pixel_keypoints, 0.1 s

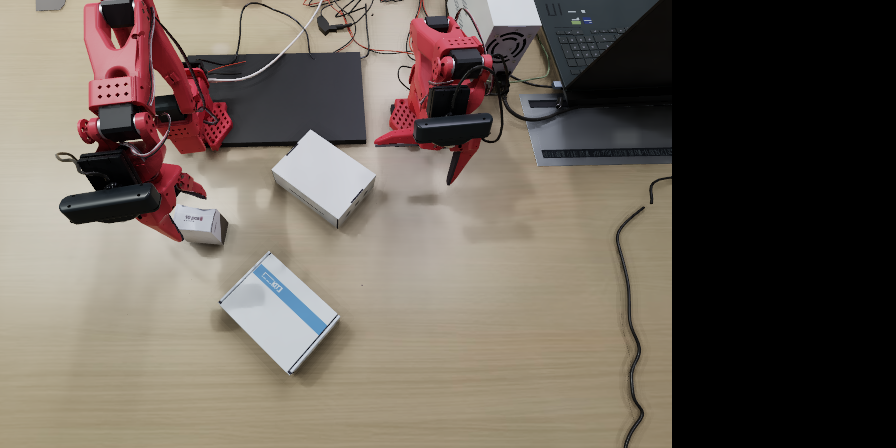R -203 3 464, 4 66 75, -26 73 -63, 64. L 152 -68 512, 5 74 67, 100 -2 -5, 116. Camera 514, 1 -34 -94

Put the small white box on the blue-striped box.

R313398528368471523334543519
